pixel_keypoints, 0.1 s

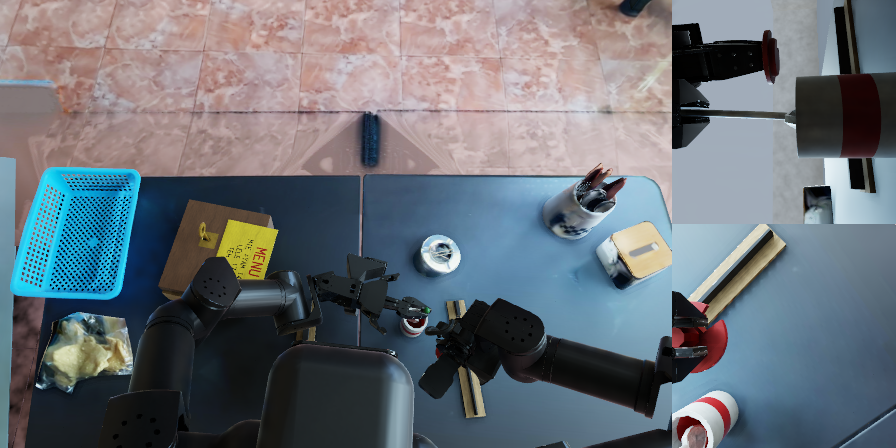R 244 275 1117, -2 41 91, -79 -57 24, 14. L 187 188 1116, 96 25 -9, 26 -90 34, 5. Camera 1257, 1 -40 -92

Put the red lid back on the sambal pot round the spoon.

R626674500617696502609687499 L532611502588627502585639505
